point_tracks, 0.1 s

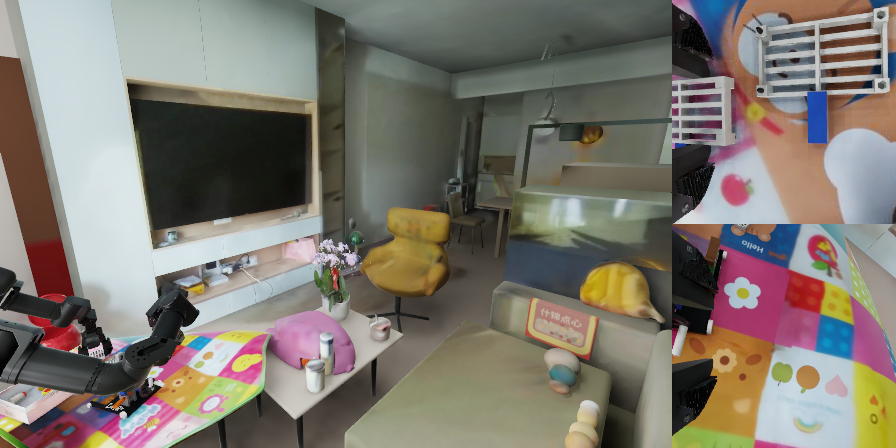R -687 481 1292, -20 72 67, 95 31 -5, 46. L -1171 657 1527, -12 92 38, -76 16 -63, 56. Camera 1021, 0 -97 -24
0: (166.0, 325.3, 1.212)
1: (163.4, 337.2, 1.294)
2: (178.0, 342.4, 1.291)
10: (93.3, 338.8, 1.481)
11: (87.8, 361.2, 1.503)
12: (107.0, 354.5, 1.551)

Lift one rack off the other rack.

0: (166.0, 325.3, 1.212)
1: (163.3, 337.2, 1.294)
2: (178.0, 342.4, 1.291)
10: (93.3, 338.9, 1.481)
11: (86.1, 361.9, 1.499)
12: (108.5, 354.1, 1.555)
